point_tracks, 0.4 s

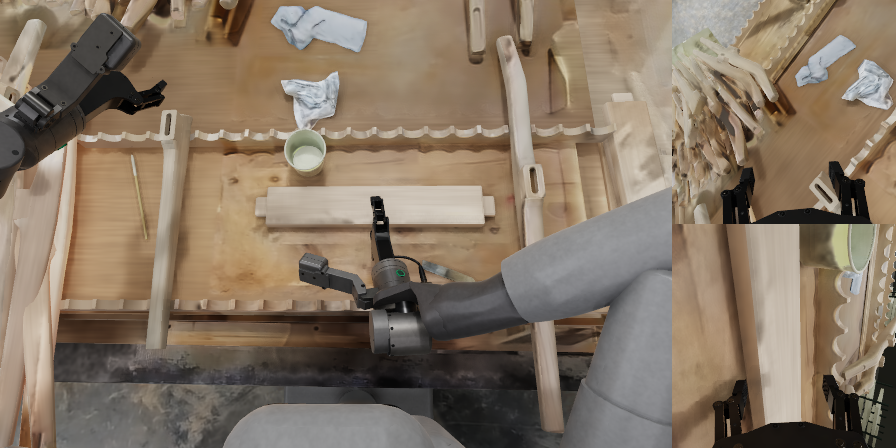R 71 -9 808, -6 -60 79, -3 -79 -61, 72. L -273 -216 608, 26 -62 74, 69 65 31, 72. Camera 824, -5 -28 -96
0: (385.0, 263.8, 0.713)
1: (374.9, 238.7, 0.836)
2: (375.9, 198.1, 0.780)
10: (75.2, 103.3, 0.520)
11: (163.3, 90.9, 0.623)
12: (107.1, 39.6, 0.594)

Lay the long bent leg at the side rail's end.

0: (387.1, 260.0, 0.646)
1: (375.7, 233.9, 0.770)
2: (376.6, 188.6, 0.714)
10: (75.4, 103.4, 0.520)
11: (163.6, 91.0, 0.623)
12: (107.1, 39.4, 0.594)
